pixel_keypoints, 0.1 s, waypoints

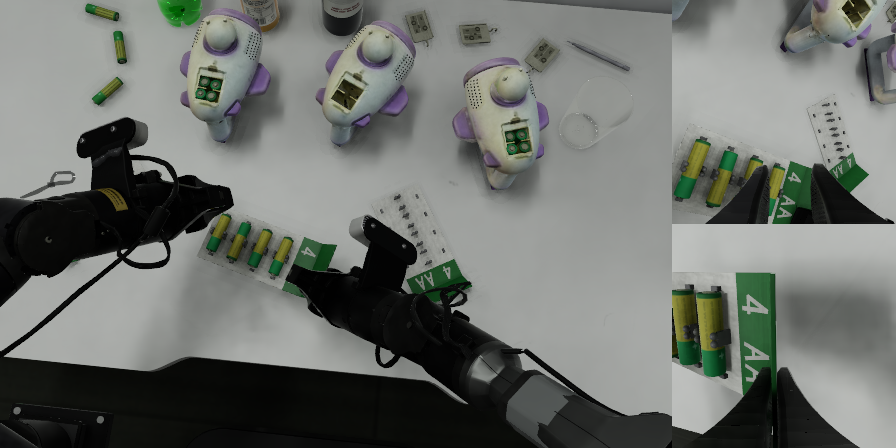R -27 75 779, -52 -13 85, 73 45 51, 1. L -132 -25 690, 52 -15 84, 82 -17 -55, 21. Camera 863, 0 -25 -97

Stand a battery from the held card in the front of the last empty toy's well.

R539659466482585469490597467 L296491483403452478377479484
